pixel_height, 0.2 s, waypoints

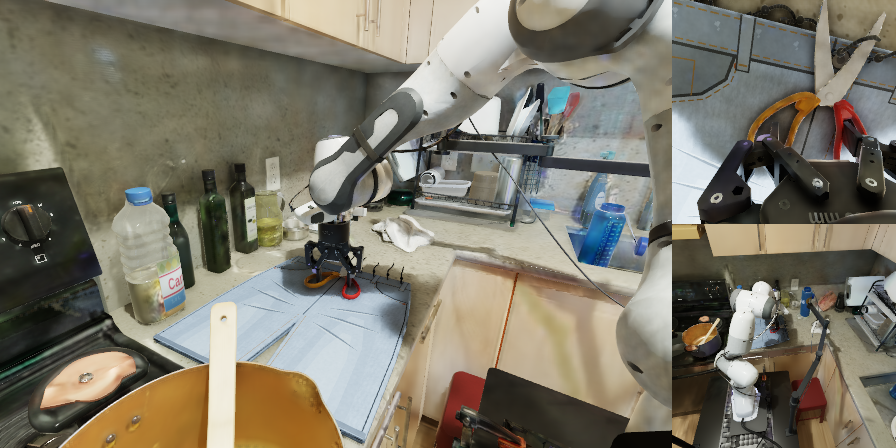R 0 409 703, 1 100 -1, 96 -1 -27, 72. Camera 432, 0 34 94, 100 -1 0

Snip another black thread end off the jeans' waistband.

R333280027501501501501
